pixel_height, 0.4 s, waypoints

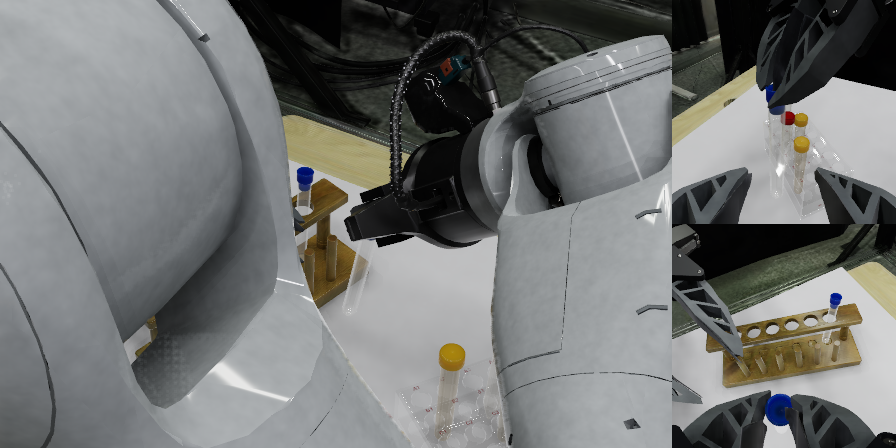R 31 521 555, -48 70 53, 82 14 56, 15. L -38 539 555, 91 42 -3, -2 -1 -100, 35. Camera 752, 0 69 73, 100 0 0

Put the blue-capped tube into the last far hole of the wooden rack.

R378222232500500500485 L354245206500500500501
